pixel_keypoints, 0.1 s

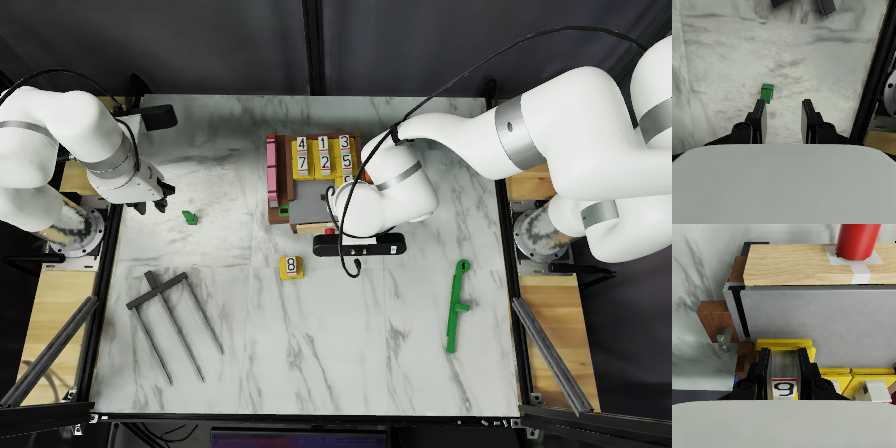R 28 -68 956, -4 -18 98, -100 6 -3, 20. L -364 -37 880, 1 34 94, -100 9 -3, 31. Camera 991, 0 -33 -94

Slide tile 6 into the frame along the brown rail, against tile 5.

R517457505521447504506448504 L290433500303474500332470500
